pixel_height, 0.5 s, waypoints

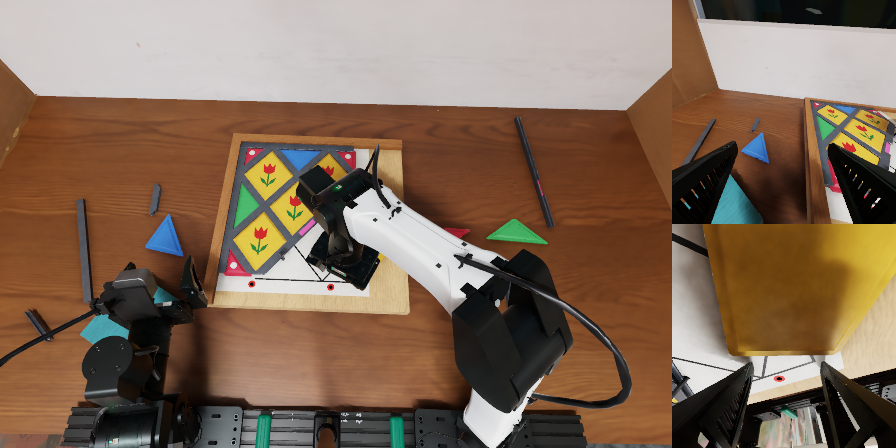R 20 659 211, -4 99 -13, 88 -3 -48, 67. L -276 577 197, -11 13 99, 99 -5 12, 91. Camera 751, 1 90 43, 100 -2 0

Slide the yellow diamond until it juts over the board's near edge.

R345261092512531496501 L162267174
